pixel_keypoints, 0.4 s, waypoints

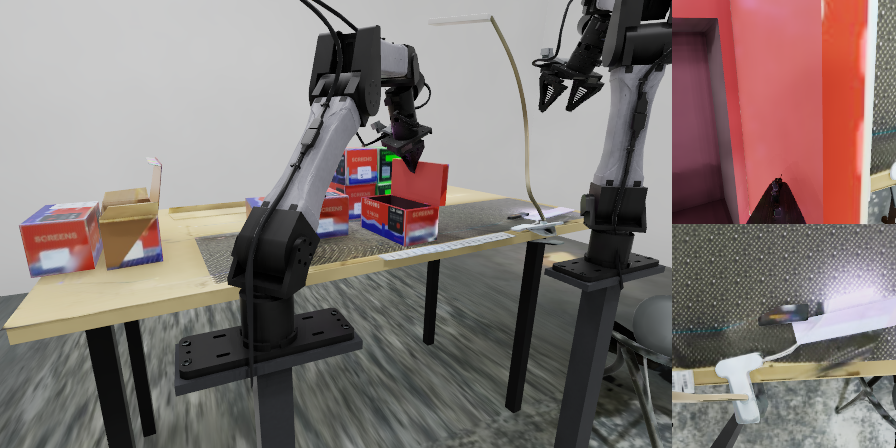R 548 -291 900, -16 75 64, 93 -10 36, 94. L 183 -136 880, 27 76 59, 83 -49 26, 0. Camera 254, 0 -97 -26

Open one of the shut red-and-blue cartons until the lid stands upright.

R749249500 L573350505582412509577418510
